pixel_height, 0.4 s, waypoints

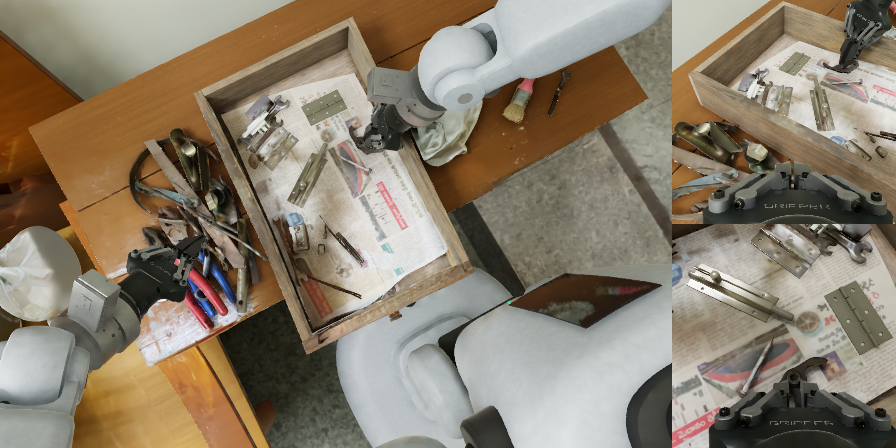R 53 878 301, -34 94 1, 1 0 100, 11. L -201 759 109, 37 71 60, 85 0 -53, 4. Camera 906, 0 99 17, 100 0 0

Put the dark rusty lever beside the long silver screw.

R364142025500500500511 L202238146500500500501
